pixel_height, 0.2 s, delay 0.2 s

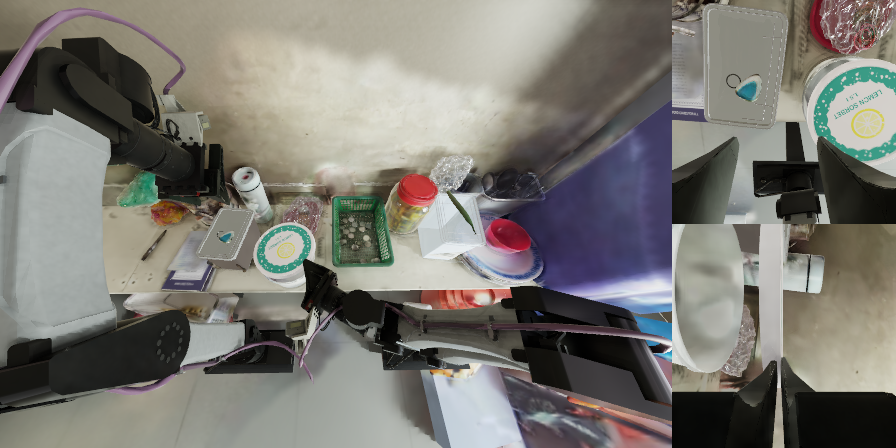R -73 459 172, -85 11 52, -10 -99 6, 2. L -266 310 267, -1 89 46, 100 0 4, 59. Camera 626, 1 84 55, 100 -1 0

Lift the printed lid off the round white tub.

R309268162500501499498 L211198316500500500501
